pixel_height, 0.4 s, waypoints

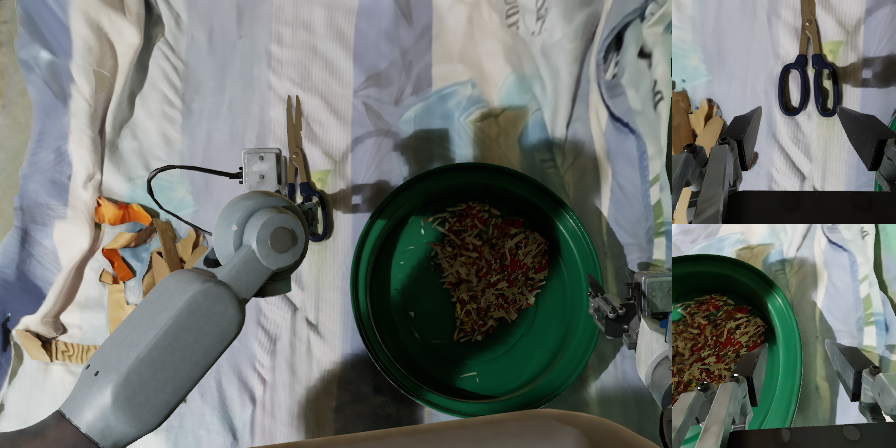R 367 1091 254, -9 70 70, 99 0 12, 52. L -80 1086 341, -1 93 38, 100 0 5, 65. Camera 1201, 0 96 29, 100 0 0

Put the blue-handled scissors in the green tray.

R610277110500500500499 L291207108497499499499
